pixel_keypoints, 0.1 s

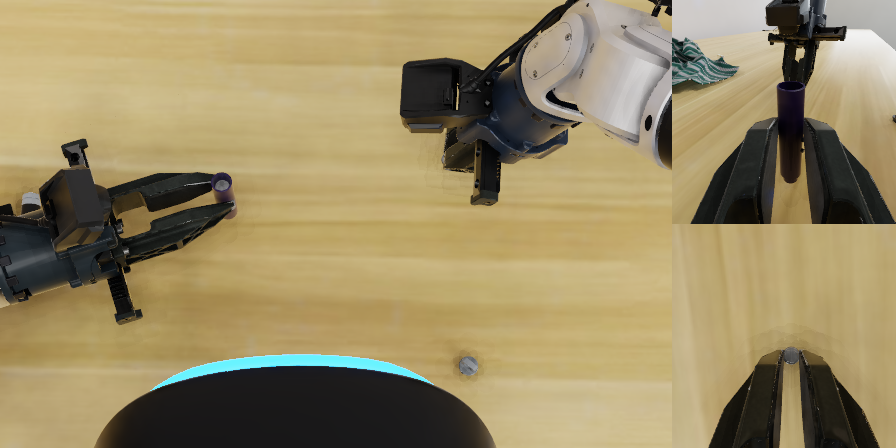R 78 -46 866, -37 26 89, 7 -95 31, 8. L -76 -17 813, 95 -30 10, 32 90 -28, 13. Camera 842, 1 -30 -95

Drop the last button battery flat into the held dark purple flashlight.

R705252433603385441605336439 L191548500383482502374438498
